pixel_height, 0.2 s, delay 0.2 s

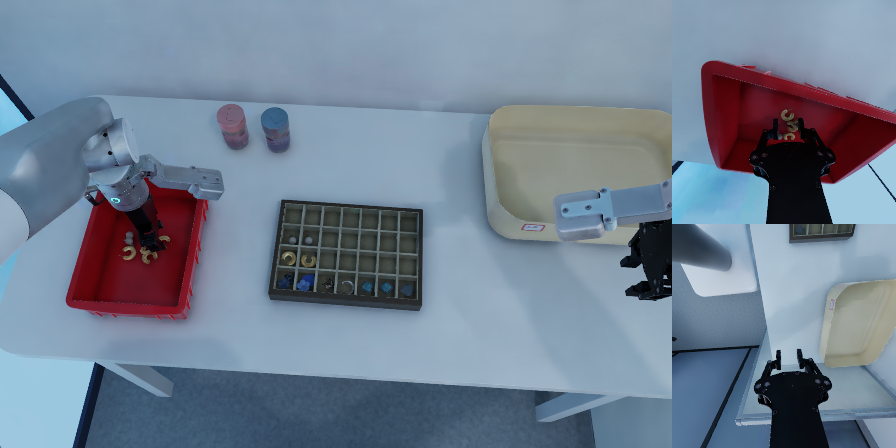R 353 593 231, 0 100 0, 7 0 100, 29. L -301 819 390, -1 100 0, 26 0 -97, 34. Camera 862, 0 89 45, 100 0 0

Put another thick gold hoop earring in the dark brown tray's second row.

R637274268500500500501 L162241018500500500501
